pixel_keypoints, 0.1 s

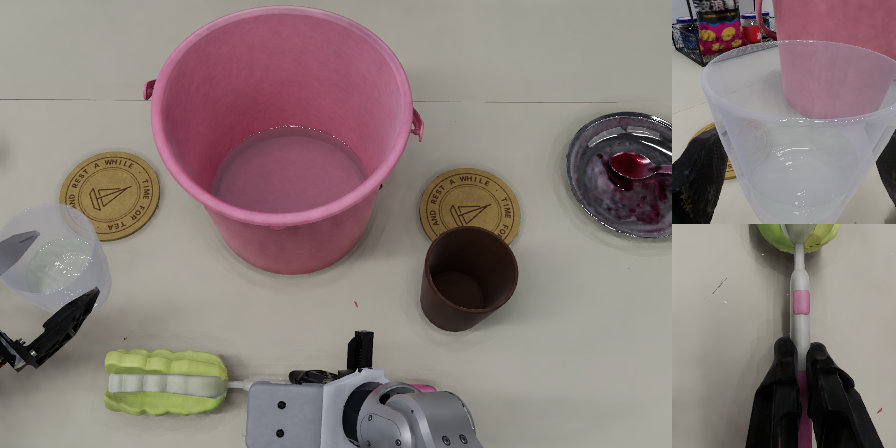R -30 143 665, -53 0 85, 5 -100 3, 2. L -234 38 643, 66 -64 39, 75 60 -29, 75. Camera 693, 0 -42 -91

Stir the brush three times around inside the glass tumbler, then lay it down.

R542799500462770499463740499 L119718500244597509203537491
